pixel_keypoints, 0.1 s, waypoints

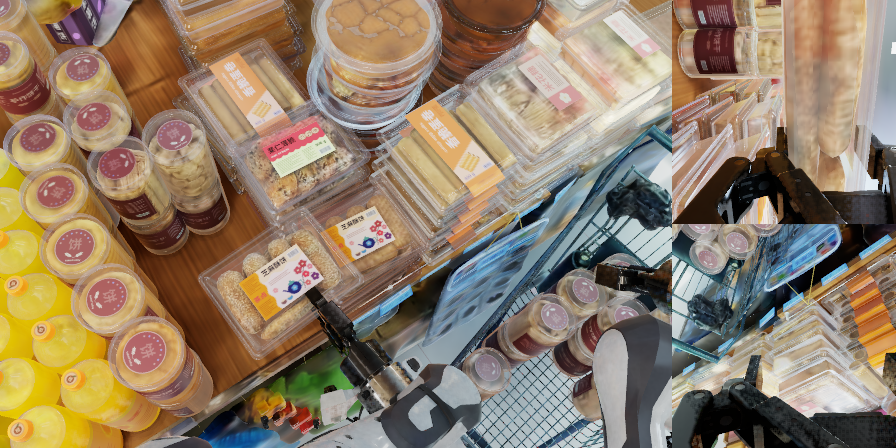R 422 70 827, 5 -6 100, -99 -10 4, 87. L -37 130 1004, -61 -69 38, -3 -46 -89, 53. Camera 1238, 0 -41 -91

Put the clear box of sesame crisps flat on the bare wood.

R843594500 L488710494445622513448632478
